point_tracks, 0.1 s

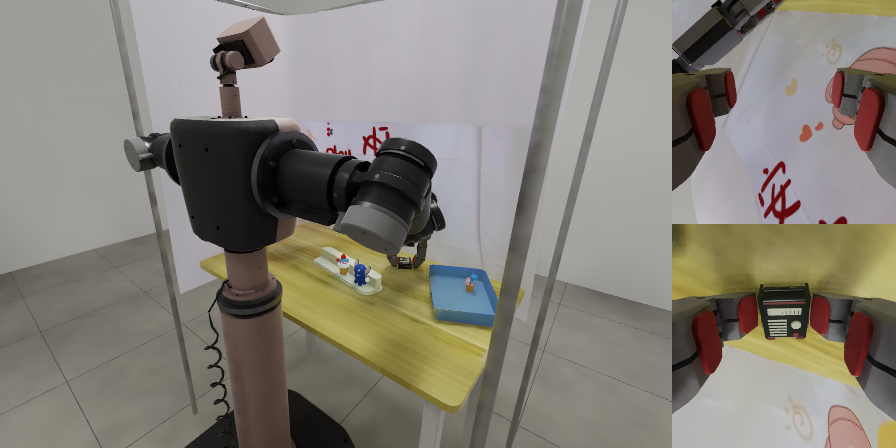R 256 146 1218, 6 72 69, -98 -8 17, 49. L 50 -55 1244, 99 14 -1, 0 13 99, 105. Camera 572, 0 -94 -34
0: (407.6, 241.1, 1.136)
1: (414.1, 264.1, 1.212)
2: (395.3, 262.3, 1.224)
10: (318.0, 205.3, 1.246)
11: (348.5, 212.4, 1.306)
12: (350.0, 206.6, 1.182)

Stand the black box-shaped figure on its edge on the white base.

0: (407.8, 238.7, 1.131)
1: (414.3, 262.1, 1.208)
2: (395.5, 260.3, 1.219)
10: (318.0, 205.4, 1.246)
11: (348.5, 212.4, 1.306)
12: (349.9, 206.6, 1.182)
